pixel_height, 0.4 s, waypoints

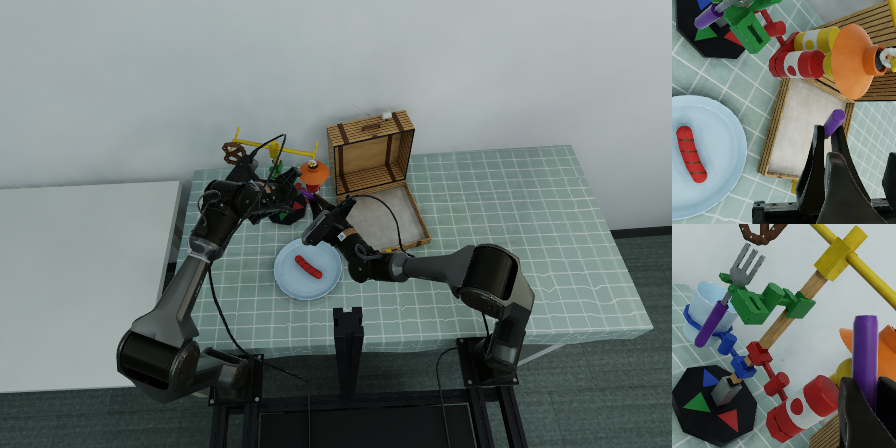R -66 763 500, -53 8 84, 67 -57 47, 10. L -114 687 466, 33 76 56, 68 -60 42, 25. Camera 981, -2 87 50, 100 2 0

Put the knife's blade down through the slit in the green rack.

R312199230507503500490 L290194294500500500499
